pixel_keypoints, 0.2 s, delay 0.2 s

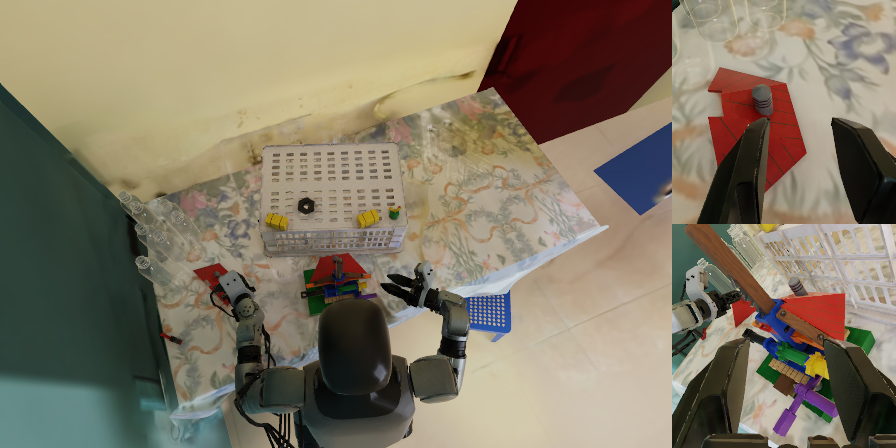R 134 149 1015, -87 -31 39, 48 -33 82, 40. L -303 157 1127, -50 -46 73, 83 -50 26, 35. Camera 1163, 0 -43 -90

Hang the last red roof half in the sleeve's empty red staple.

R596612500548593503556579497 L408618501398577499385591499
